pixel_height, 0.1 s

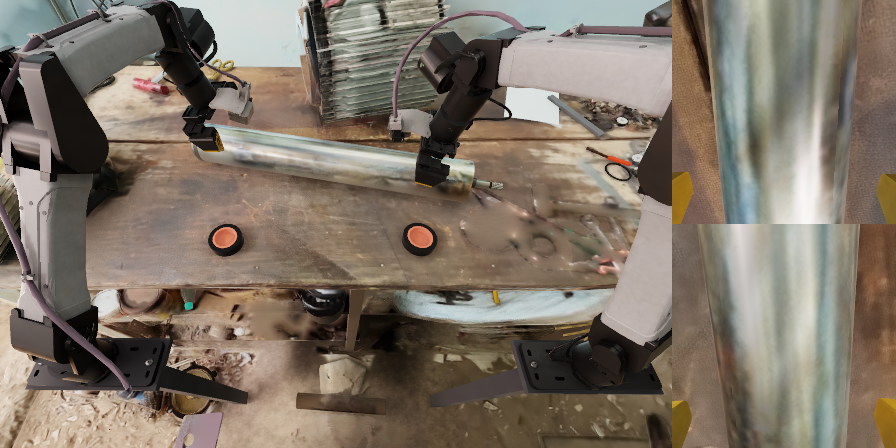R 179 462 462, -16 97 16, 22 -12 97, 93. L -250 462 556, 22 97 7, -22 12 -97, 93. Camera 565, -1 84 55, 100 1 0

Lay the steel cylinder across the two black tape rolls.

R421163089500500500501 L230134089501500500501
